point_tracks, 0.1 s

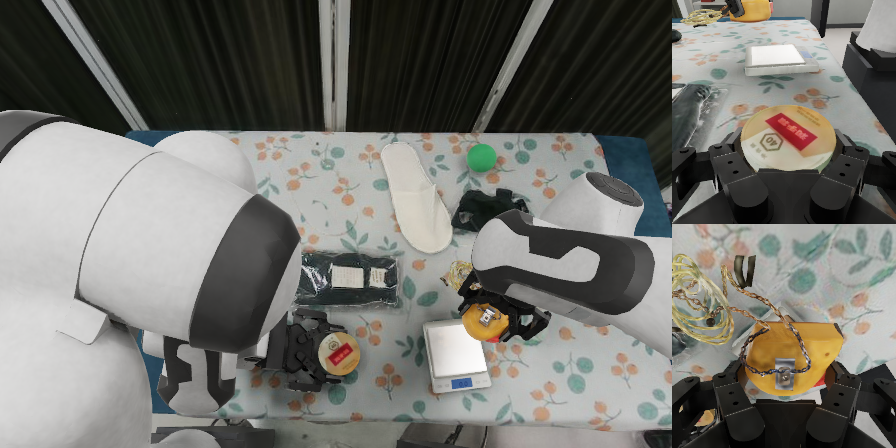R 252 167 776, -23 64 73, 80 56 -23, 65. L 6 235 821, 90 23 37, -7 92 -39, 71. Camera 864, 2 -40 -92
0: (521.0, 283.5, 0.688)
1: (462.3, 306.8, 0.786)
2: (505.7, 337.0, 0.766)
10: (275.9, 345.7, 0.778)
11: (337.3, 380.9, 0.803)
12: (340.8, 328.9, 0.839)

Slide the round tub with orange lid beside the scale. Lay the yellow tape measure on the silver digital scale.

0: (496.1, 302.0, 0.689)
1: (452.5, 331.7, 0.781)
2: (476.4, 345.5, 0.773)
10: (275.9, 346.3, 0.780)
11: (338.5, 371.3, 0.810)
12: (340.7, 339.1, 0.833)
